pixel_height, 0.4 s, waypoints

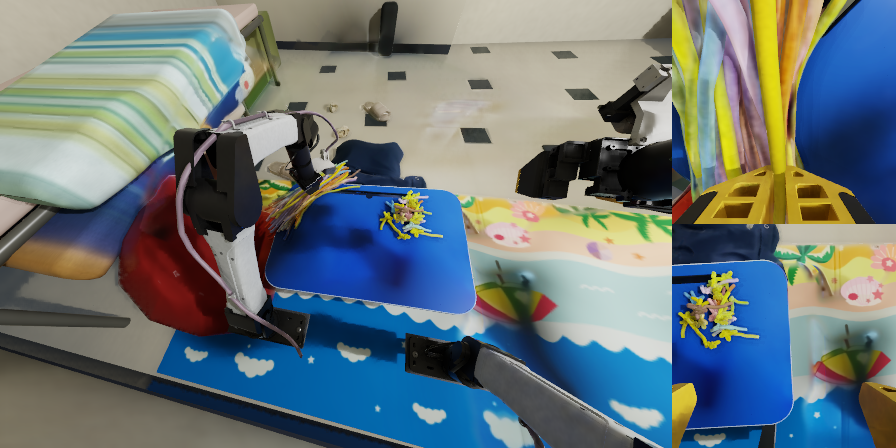R 321 252 173, 8 89 44, 98 1 -20, 94. L -131 511 392, -1 100 -1, 63 0 -78, 4. Camera 562, -8 89 45, 100 8 0

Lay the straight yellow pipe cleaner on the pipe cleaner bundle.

R538191292495503500458 L310190052500500500511
